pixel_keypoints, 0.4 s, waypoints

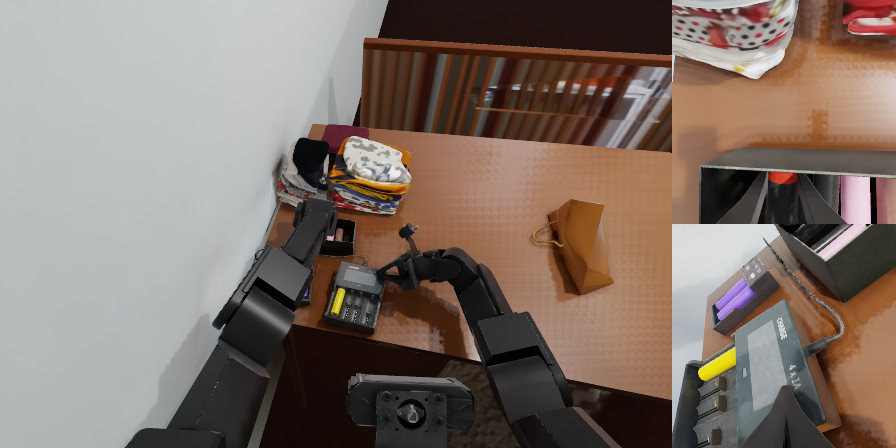R 108 117 972, -87 18 46, 42 -24 88, 0. L -58 5 1075, -11 19 97, 97 22 7, 18. Camera 871, -1 -63 -77

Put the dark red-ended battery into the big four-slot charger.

R595575510546589510548584510 L481474436484481446476479447
